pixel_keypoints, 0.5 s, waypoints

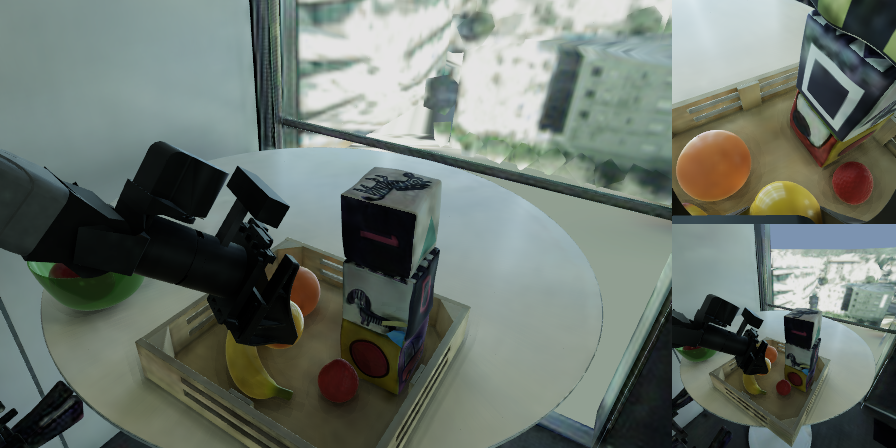R -70 117 535, 70 34 62, 49 41 -77, 54. Camera 433, 2 -87 -50

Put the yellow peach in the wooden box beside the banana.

R359649528440655510458703531
